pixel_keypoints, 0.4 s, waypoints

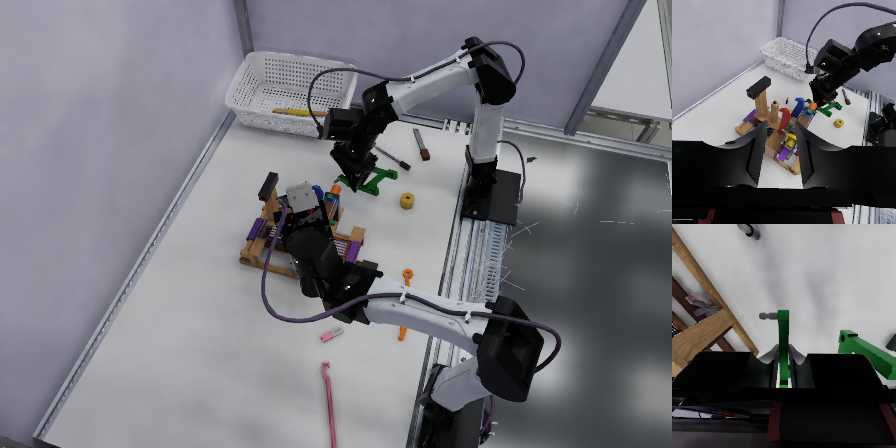R 49 -100 1273, -26 50 83, 64 -55 54, 12. L -65 -19 956, -22 -75 63, 96 -27 2, 38. Camera 1074, -1 -57 -82

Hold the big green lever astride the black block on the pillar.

R545369455515423441520421440 L501549495497465487474485500
